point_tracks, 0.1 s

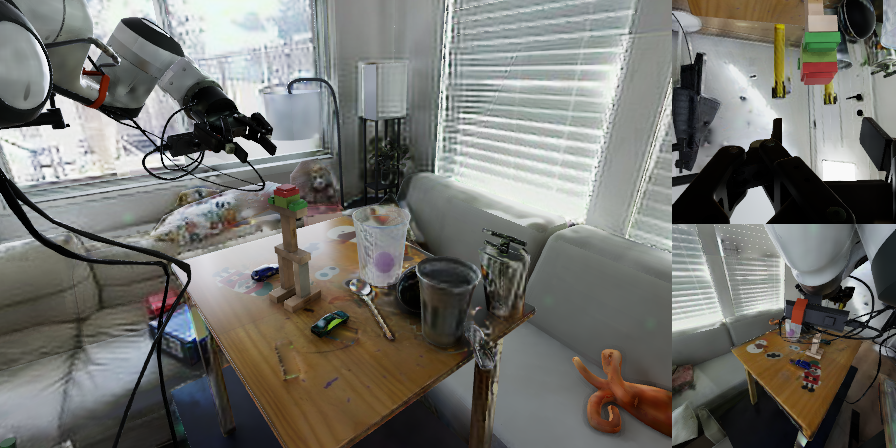R -136 -125 657, 68 65 -34, 66 -34 67, 60. Camera 416, -4 -92 -39
0: (219.6, 115.6, 0.698)
1: (239.6, 158.0, 0.630)
2: (276.0, 148.4, 0.683)

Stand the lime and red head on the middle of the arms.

0: (215.3, 92.8, 0.705)
1: (232.4, 132.6, 0.635)
2: (269.7, 126.5, 0.688)
